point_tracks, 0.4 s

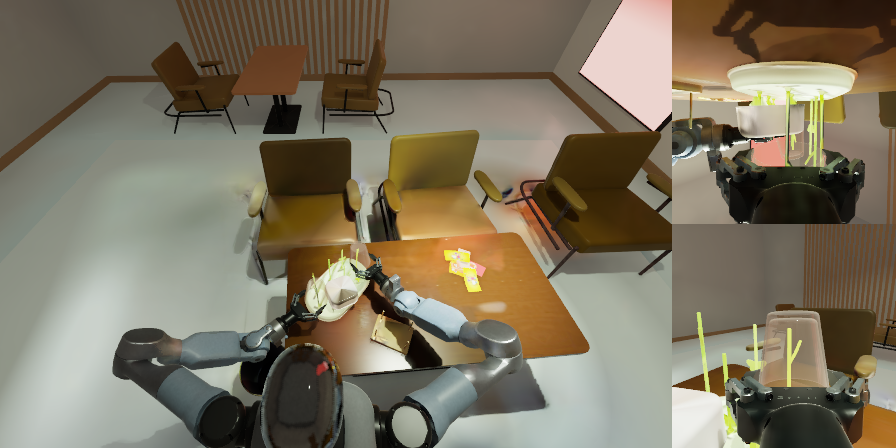R 100 150 1261, -58 -53 62, 81 -46 36, 91. L -70 293 1146, 73 -49 47, -68 -54 49, 95. Camera 1175, -2 -64 -76
0: (376.4, 274.7, 1.187)
1: (348.6, 263.9, 1.241)
2: (367.9, 251.4, 1.281)
10: (295.2, 314.9, 1.089)
11: (309.8, 286.7, 1.174)
12: (328.3, 305.7, 1.118)

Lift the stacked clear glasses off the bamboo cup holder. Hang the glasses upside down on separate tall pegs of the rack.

0: (375.9, 276.3, 1.193)
1: (347.2, 266.2, 1.245)
2: (368.5, 252.3, 1.290)
10: (295.8, 316.2, 1.095)
11: (309.6, 287.4, 1.183)
12: (329.3, 307.6, 1.122)
